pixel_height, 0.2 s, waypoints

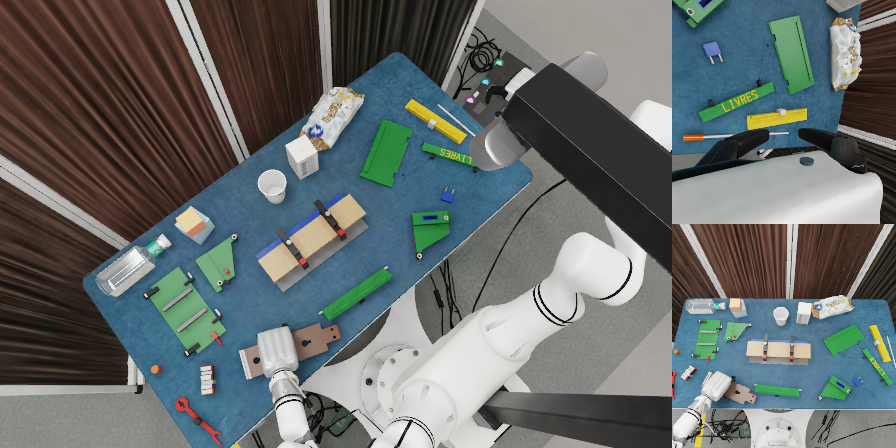R 365 924 612, -49 86 16, -67 -49 56, 27, tips -10 75 129, -8 125 135, -15 88 81, -33 87 76, -52 92 73. L -114 1177 88, 13 99 4, -33 0 94, 71, tips -7 55 139, -7 143 147, 6 89 89, 23 90 84, 42 97 82. Camera 1201, 0 94 33, 100 0 0

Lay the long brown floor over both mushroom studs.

R493108278500500500505t500500500i500499500 L290351029500500500453t500500500i500500500m500500500
